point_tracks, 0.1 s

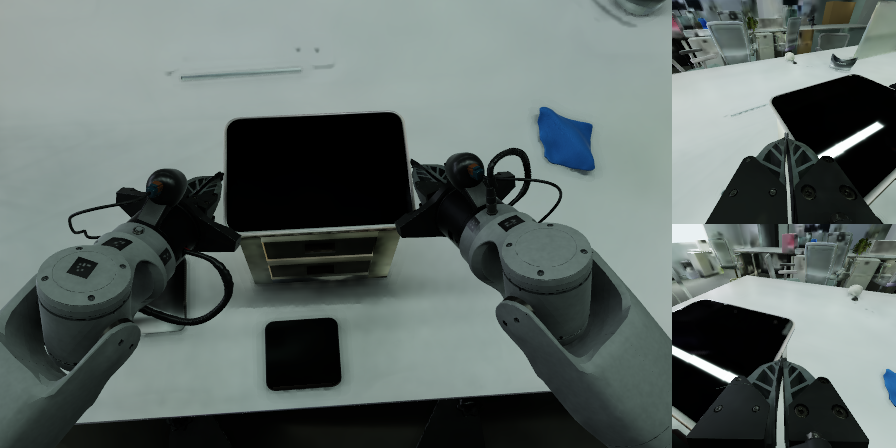R 102 -73 757, -37 -50 78, 90 -39 17, 0. L -149 -58 746, 30 -53 79, 93 36 -12, 0. Camera 879, 2 -38 -93
0: (467.9, 213.1, 0.664)
1: (409.7, 169.8, 0.756)
2: (423.6, 163.8, 0.759)
10: (165.6, 229.4, 0.651)
11: (223.9, 180.7, 0.745)
12: (209.4, 175.1, 0.747)

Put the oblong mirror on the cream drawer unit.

0: (470.0, 213.5, 0.662)
1: (409.8, 170.9, 0.754)
2: (423.6, 164.8, 0.758)
10: (164.9, 230.1, 0.650)
11: (223.6, 181.3, 0.743)
12: (209.1, 175.7, 0.746)
